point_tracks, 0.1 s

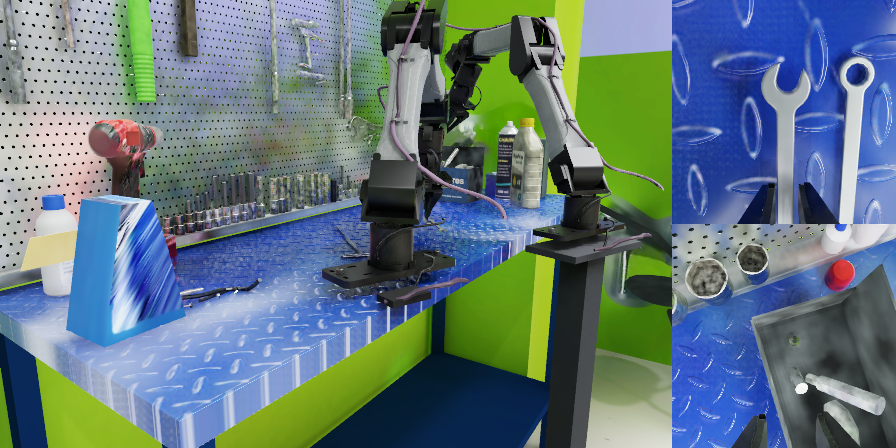R 306 -270 1437, -25 75 62, 84 -15 53, 20. L 195 -23 1130, 0 92 39, 100 -2 6, 9. Camera 241, -1 -98 -21
0: (461.2, 90.4, 1.363)
1: (438.9, 129.2, 1.426)
2: (449.1, 128.5, 1.447)
10: (427.2, 161.3, 1.084)
11: (430.0, 213.4, 1.131)
12: (417.0, 213.7, 1.129)

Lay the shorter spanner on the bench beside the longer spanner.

0: (461.2, 90.4, 1.363)
1: (439.1, 129.2, 1.427)
2: (449.0, 128.5, 1.447)
10: (426.8, 169.9, 1.085)
11: (432.1, 222.5, 1.128)
12: (413.8, 222.7, 1.125)
